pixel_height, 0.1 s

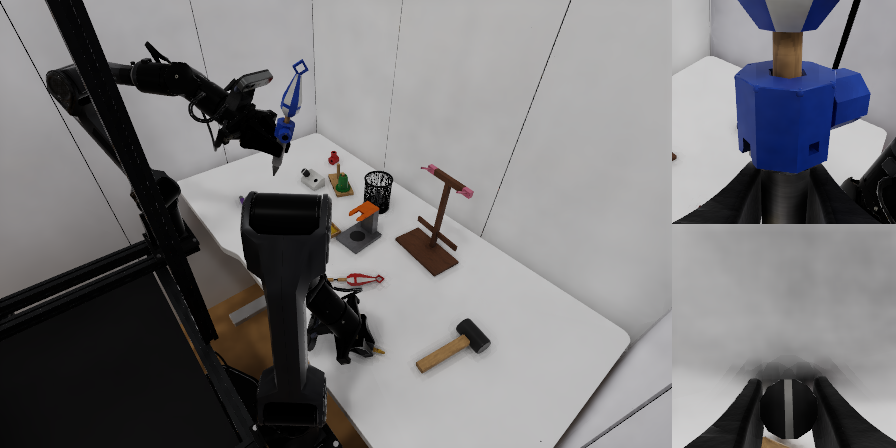R 65 679 381, 54 83 -11, 17 2 98, 21. L -99 320 566, 81 35 -47, -45 -15 -88, 18. Camera 696, 0 67 75, 100 0 0

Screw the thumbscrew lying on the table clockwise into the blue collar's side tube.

R366345023500500500479 L279149372502502502482
